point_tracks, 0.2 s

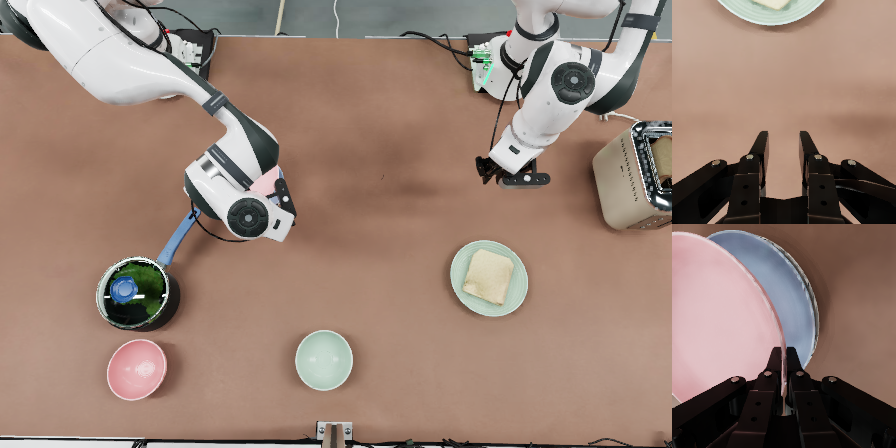R -212 -42 1018, -18 -9 98, 32 94 15, 6. L 378 -110 970, -1 33 94, -100 0 -1, 28. Camera 1055, 0 -33 -94
0: (251.4, 210.1, 0.900)
1: (250.7, 202.6, 1.016)
2: (254.3, 212.2, 1.020)
10: (513.4, 153.7, 0.857)
11: (482.5, 178.3, 0.970)
12: (502.4, 178.3, 0.970)

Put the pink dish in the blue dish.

0: (252.7, 210.5, 0.901)
1: (252.8, 203.5, 1.017)
2: (255.5, 211.0, 1.020)
10: (513.4, 153.7, 0.857)
11: (482.5, 178.4, 0.970)
12: (502.4, 178.4, 0.970)
